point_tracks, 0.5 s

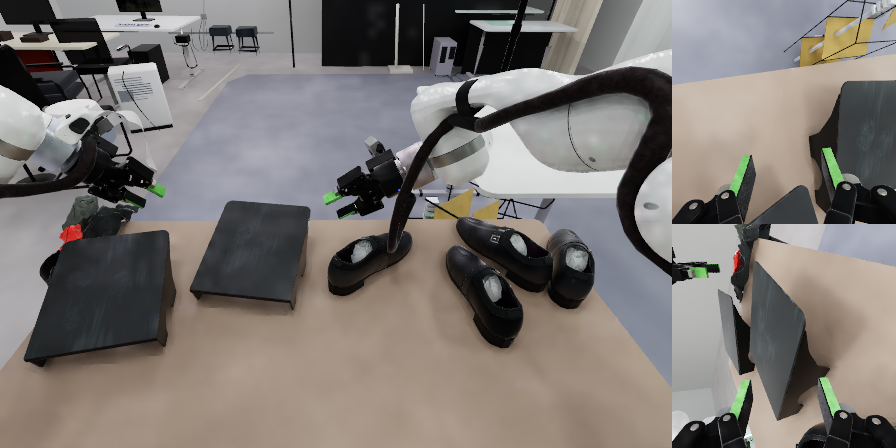R -3 -38 776, -87 43 23, 43 45 79, 64. L -415 -59 775, 52 43 74, 85 -33 -41, 65. Camera 597, 1 -78 -62
0: (382.9, 182.8, 0.748)
1: (326.0, 197.5, 0.742)
2: (342.2, 215.8, 0.809)
10: (95.8, 168.1, 0.686)
11: (163.3, 190.6, 0.757)
12: (139.4, 204.2, 0.792)

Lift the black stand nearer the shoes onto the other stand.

0: (370.6, 186.7, 0.778)
1: (316.4, 202.5, 0.768)
2: (332.3, 219.5, 0.835)
10: (127.0, 177.3, 0.745)
11: (188.8, 185.9, 0.765)
12: (181.4, 204.3, 0.827)
